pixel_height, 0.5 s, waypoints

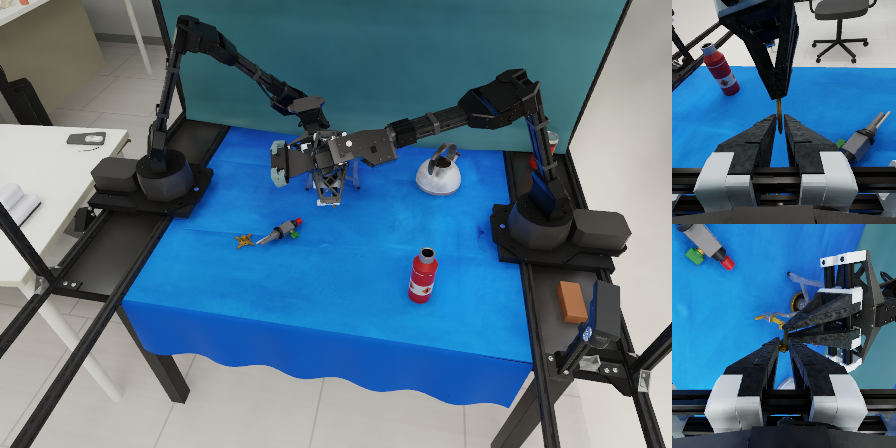R -34 620 787, -17 76 63, -6 -65 76, 9. L -35 640 820, 17 23 -96, -97 18 -13, 6. Camera 792, -1 70 71, 100 1 0

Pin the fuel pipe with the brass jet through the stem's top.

R322177171500500501491 L321164158500501500513
